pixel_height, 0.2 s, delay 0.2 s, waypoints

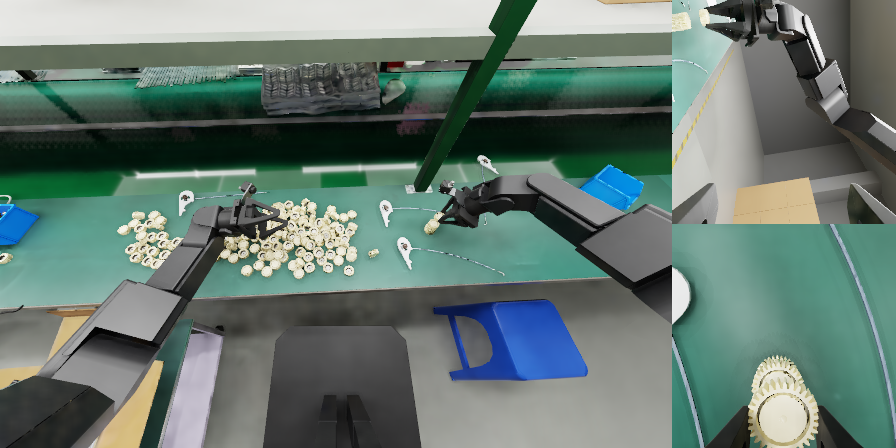R 324 546 338, -38 91 19, 42 -2 91, 30. L -135 437 265, 100 -9 1, -8 -99 -14, 60. Base. Camera 641, 0 87 50, 100 0 0

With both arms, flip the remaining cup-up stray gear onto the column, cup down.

R440218083499500502493 L279219205500501499501 B500499500
